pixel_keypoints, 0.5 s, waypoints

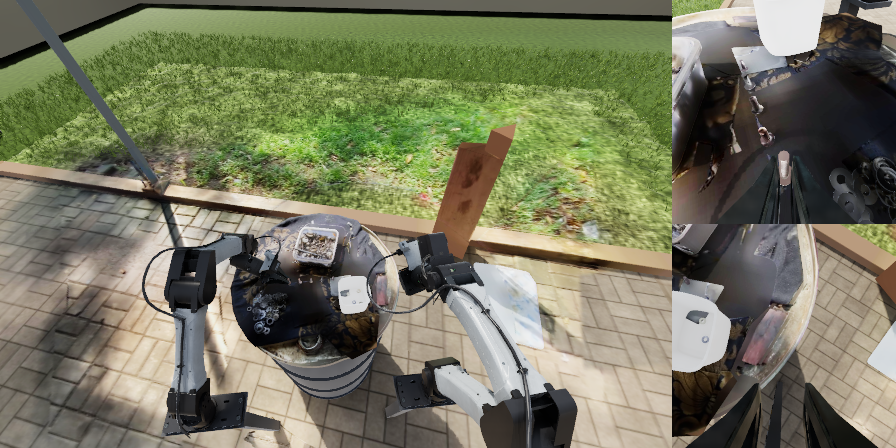R 206 154 770, -16 19 97, 93 -30 21, 30. L -174 196 930, 88 44 20, -24 75 -61, 11. Camera 877, -3 -63 -78

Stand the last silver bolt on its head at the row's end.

R591579501561584500579574502 L420565514450589517452581510
